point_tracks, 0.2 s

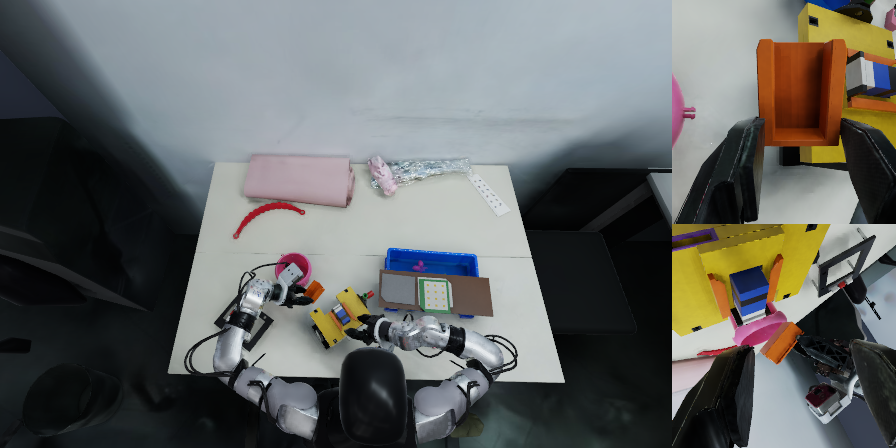R 49 271 929, -70 5 71, -64 37 -67, 55. L -85 209 1009, 73 19 66, 51 48 -71, 43. Camera 1146, -1 -47 -88
0: (390.3, 332.1, 0.844)
1: (362.3, 317.0, 0.954)
2: (345.3, 332.8, 0.904)
10: (272.1, 292.8, 0.931)
11: (311.9, 302.3, 0.987)
12: (302.2, 288.8, 1.032)

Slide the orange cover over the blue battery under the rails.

0: (398.1, 328.9, 0.852)
1: (362.7, 313.4, 0.948)
2: (349.4, 330.2, 0.890)
10: (274.4, 291.9, 0.926)
11: (315.3, 294.8, 0.978)
12: (312.8, 290.7, 0.994)
